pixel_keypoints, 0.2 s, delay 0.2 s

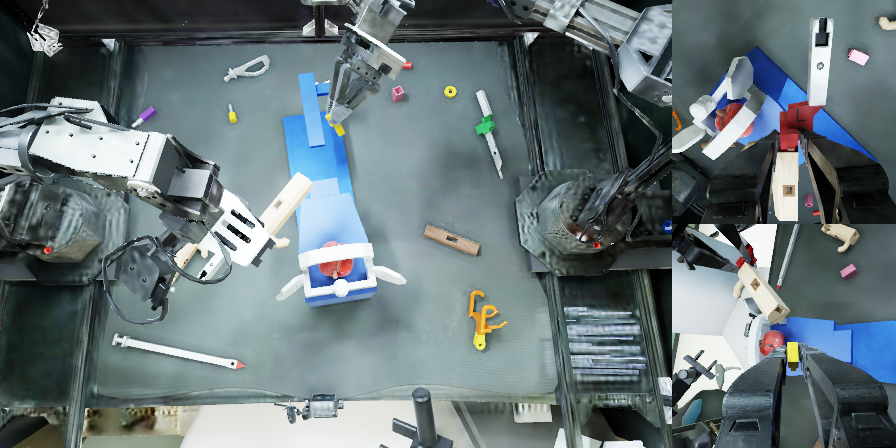R -3 -147 580, -53 77 35, -21 -53 82, 7. L -117 19 572, 16 35 92, -79 -52 33, 14. Camera 812, 1 -25 -97

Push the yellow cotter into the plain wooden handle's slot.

R522225474477358453467347432 L375469501408516497419528504
